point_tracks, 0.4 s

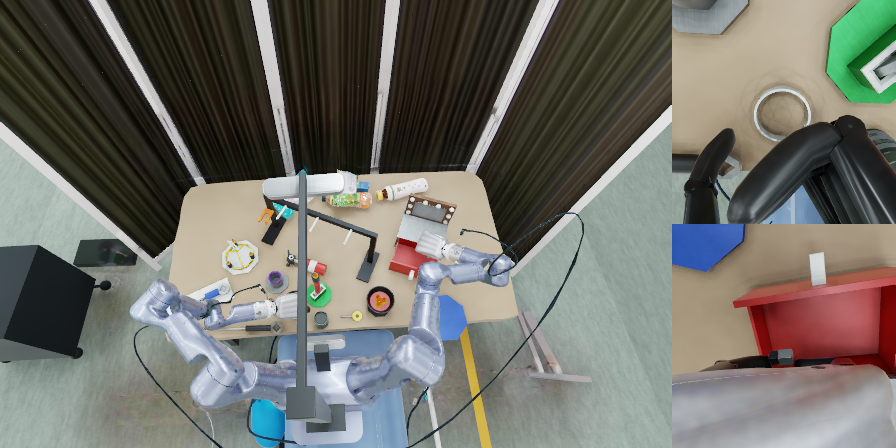R 335 108 1318, 16 45 88, -87 -35 34, 18, tips -9 95 125, -24 106 148, -27 73 96, -43 81 86, -57 79 69. L -148 296 1292, 1 48 88, 100 -6 2, 75, tips 27 71 139, 43 134 148, 37 72 85, 53 78 76, 67 77 62. Camera 1331, -1 -48 -88
0: (431.6, 240.4, 1.212)
1: (434.5, 256.1, 1.311)
2: (424.3, 252.1, 1.324)
3: (-0.009, 0.095, 0.125)
4: (-0.024, 0.106, 0.148)
5: (-0.027, 0.073, 0.096)
6: (-0.043, 0.081, 0.086)
7: (-0.057, 0.079, 0.069)
10: (289.9, 297.7, 1.187)
11: (307.6, 307.3, 1.293)
12: (280.6, 308.9, 1.291)
13: (0.027, 0.071, 0.139)
14: (0.043, 0.134, 0.148)
15: (0.037, 0.072, 0.085)
16: (0.053, 0.078, 0.076)
17: (0.067, 0.077, 0.062)

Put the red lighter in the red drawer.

0: (428.3, 240.0, 1.217)
1: (428.3, 254.9, 1.320)
2: (422.9, 252.9, 1.326)
10: (289.8, 297.6, 1.187)
11: (307.3, 307.2, 1.293)
12: (280.7, 308.8, 1.291)
